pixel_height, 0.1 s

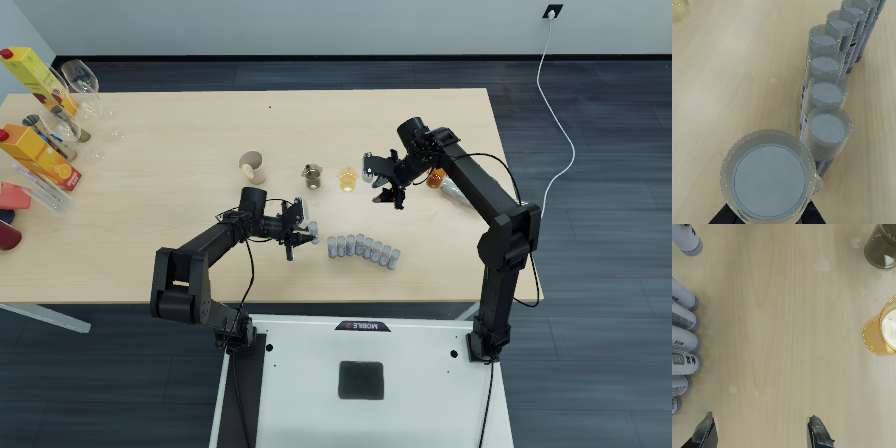R 97 800 514, -57 82 -1, 2 2 100, 46. L -73 864 428, 85 51 12, 15 -1 -99, 23. Camera 957, -1 88 47, 100 1 0

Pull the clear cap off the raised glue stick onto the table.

R377193158500500500499 L316223100499501499477
